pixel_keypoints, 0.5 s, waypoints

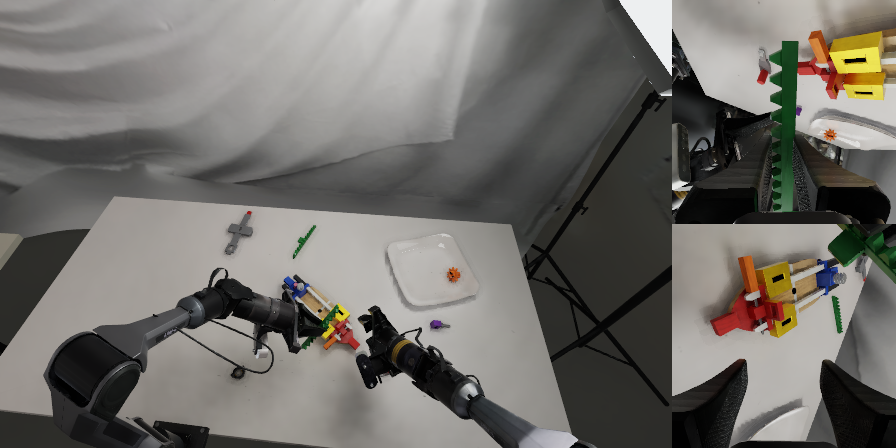R 73 247 824, -44 -8 89, -32 -92 -24, 55. L -43 234 799, 80 40 45, -20 -53 82, 16. Camera 919, 3 -64 -77

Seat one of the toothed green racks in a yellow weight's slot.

R570704521537699507538649525 L446635500483670491482682509
